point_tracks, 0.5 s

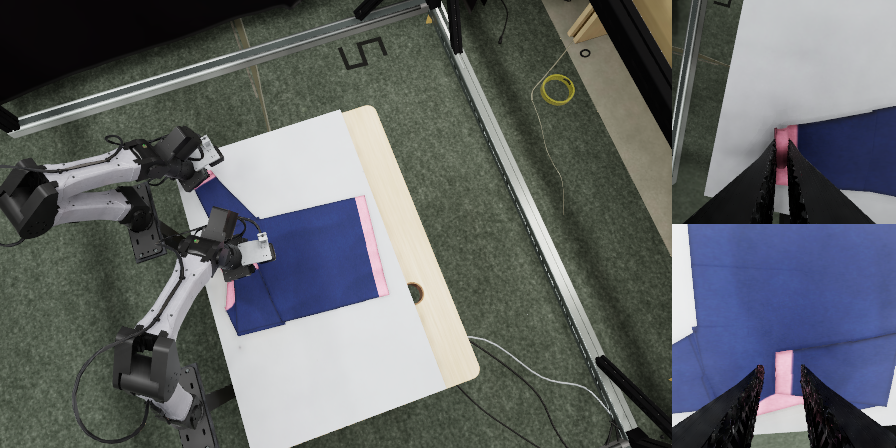R -217 94 1174, 28 17 94, 26 93 -25, 40. L -357 -134 1269, 28 5 96, 55 81 -20, 11. Camera 1218, 0 -24 -97
0: (225.4, 256.4, 1.061)
1: (247.1, 250.2, 1.182)
2: (252.2, 273.0, 1.167)
10: (177.9, 167.4, 1.154)
11: (207.4, 179.3, 1.266)
12: (201.7, 170.2, 1.273)

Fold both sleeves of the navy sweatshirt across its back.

0: (224.8, 254.4, 1.057)
1: (248.3, 247.7, 1.176)
2: (253.1, 270.7, 1.162)
10: (178.0, 167.5, 1.154)
11: (206.4, 177.7, 1.267)
12: (202.7, 171.9, 1.271)
